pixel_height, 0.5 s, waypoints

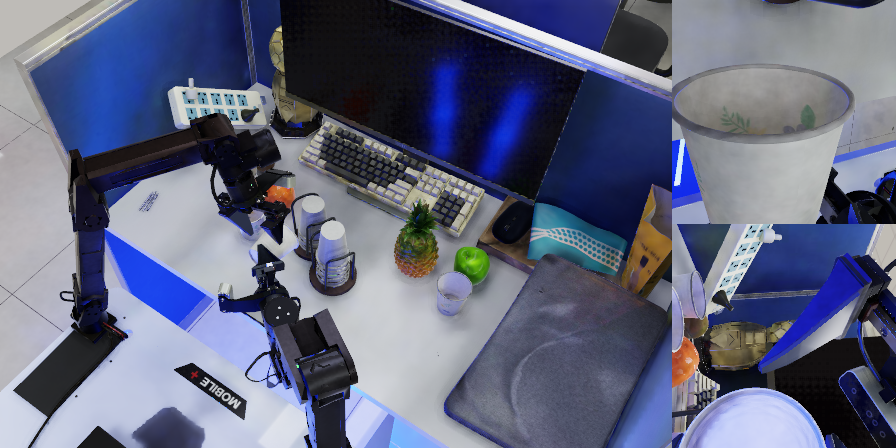R -143 1065 738, -29 -6 95, 7 -100 -4, 55. L -140 1037 772, 29 92 -26, 74 -39 -55, 82. Camera 1241, 0 79 61, 100 0 0

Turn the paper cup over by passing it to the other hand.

R262257176500500500497 L271245179501500498477
